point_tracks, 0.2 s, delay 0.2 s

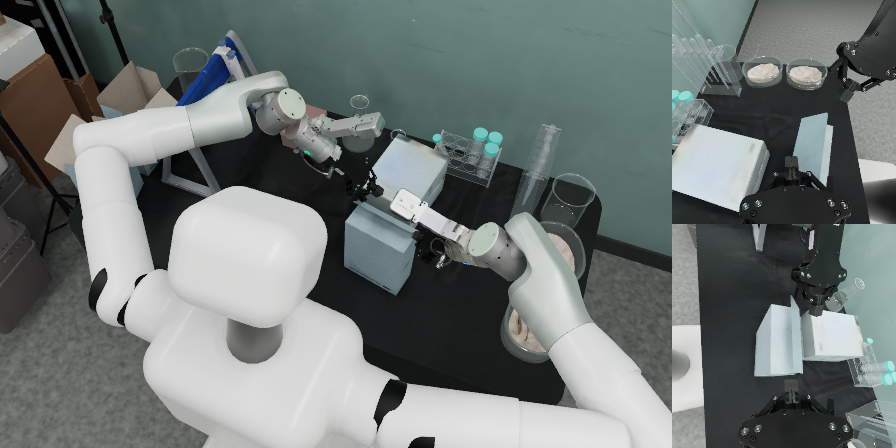R 157 25 1179, -37 -8 92, 50 -85 13, 0. L 83 -66 1249, 73 54 41, -29 80 -53, 0. Camera 1255, 0 -55 -83
0: (453.7, 243.8, 1.068)
1: (416.4, 241.5, 1.177)
2: (421.6, 232.5, 1.180)
10: (333.6, 156.1, 1.199)
11: (376.0, 195.0, 1.243)
12: (378.6, 187.4, 1.254)

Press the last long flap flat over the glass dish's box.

0: (484.3, 252.4, 1.111)
1: (435.7, 253.2, 1.208)
2: (440.9, 245.4, 1.215)
10: (327.3, 172.7, 1.205)
11: (369.7, 211.1, 1.249)
12: (372.2, 203.4, 1.260)
